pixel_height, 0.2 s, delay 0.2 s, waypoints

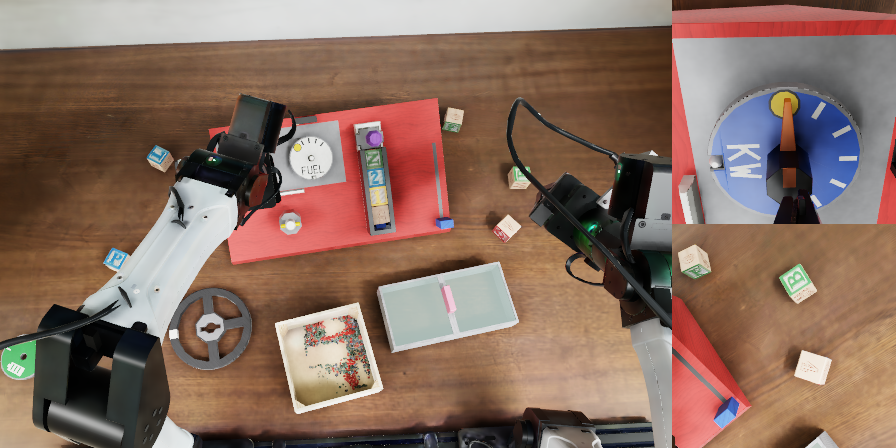R 310 664 269, 5 80 60, 84 30 -46, 87. L -123 756 381, -8 85 51, -15 -52 84, 0. Camera 895, 1 93 36, 100 -1 0

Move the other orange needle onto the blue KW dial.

R572213230500500499501 L251167127498502500500
